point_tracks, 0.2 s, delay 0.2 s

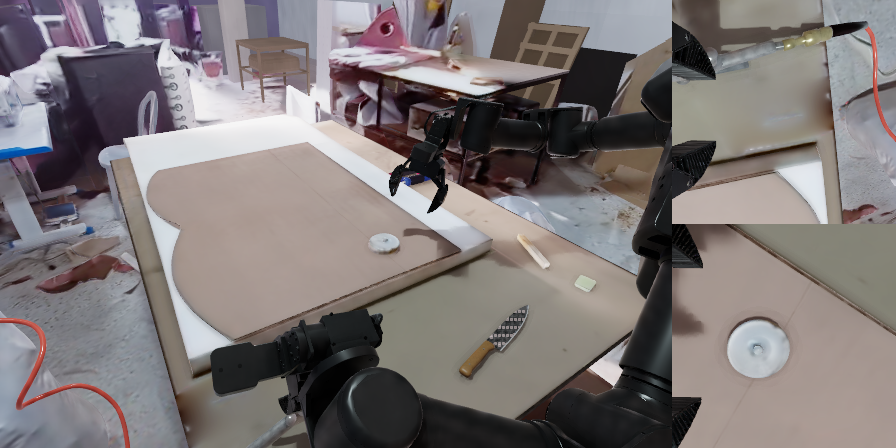R 209 -48 1098, -28 85 44, -84 -44 32, 105. L -83 246 619, -35 49 80, -25 -87 43, 55. Camera 716, 0 -85 -53
0: (425.6, 168.7, 1.045)
1: (429.5, 216.9, 1.078)
2: (390.0, 198.0, 1.118)
10: (305.1, 362.2, 0.523)
11: (279.7, 353.7, 0.635)
12: (288.6, 402.6, 0.603)

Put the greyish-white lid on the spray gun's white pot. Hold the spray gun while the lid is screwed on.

0: (410.5, 176.4, 1.015)
1: (421.4, 222.5, 1.061)
2: (377.7, 209.8, 1.084)
10: (307.0, 375.0, 0.513)
11: (280.5, 374.0, 0.621)
12: (299.0, 421.1, 0.588)
